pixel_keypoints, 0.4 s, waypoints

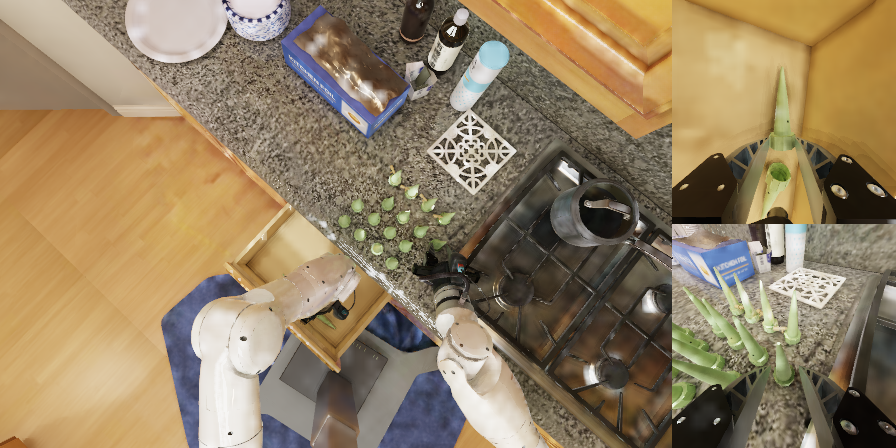R 250 61 913, 7 -61 79, 99 14 2, 39. L -68 246 1100, -23 45 86, -55 66 -50, 30. Camera 952, 0 -14 -99

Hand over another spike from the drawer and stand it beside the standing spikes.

R607647449576580437596588465 L480585409486620418489611405
